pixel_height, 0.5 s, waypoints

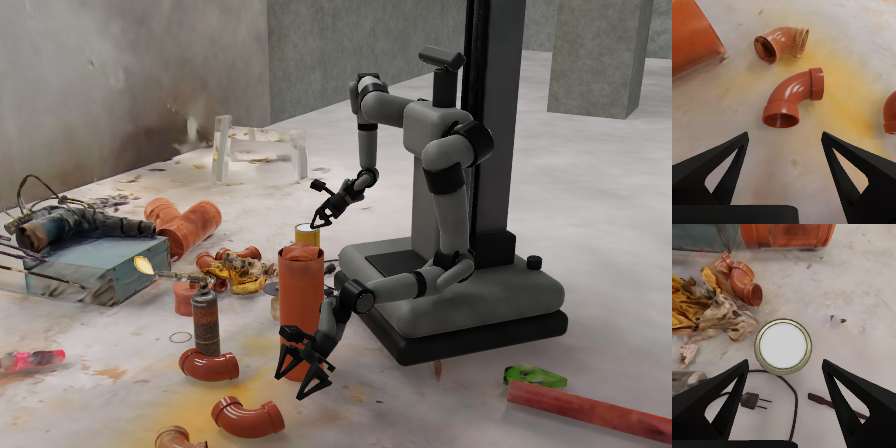R -60 828 2289, -68 71 21, 29 0 96, 89. L -100 876 1381, -61 69 -39, -56 -3 83, 89. Camera 974, 0 34 94, 100 0 0

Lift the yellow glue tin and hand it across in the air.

R307236091499500500501 L290385098500500500501
